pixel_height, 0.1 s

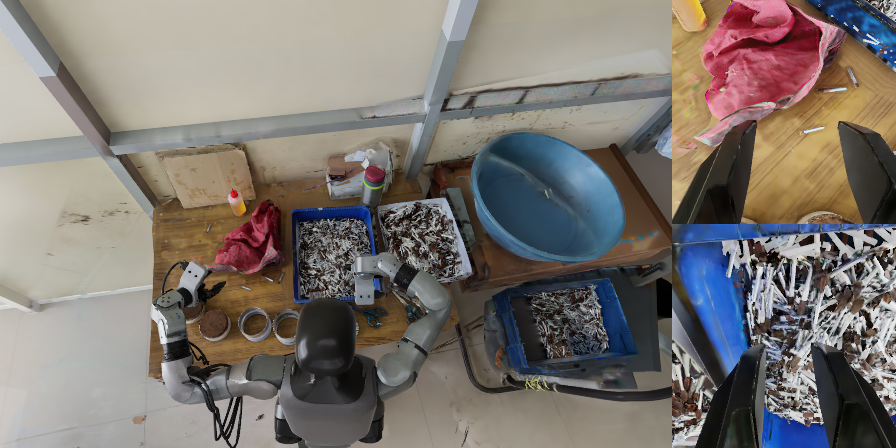R 98 1071 419, 2 97 22, -100 2 1, 24. L -305 1023 387, 48 58 66, 81 -1 -58, 47. Camera 1166, 2 88 48, 100 -2 0

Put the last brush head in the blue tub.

R364271135498500502501 L216279143500500500501
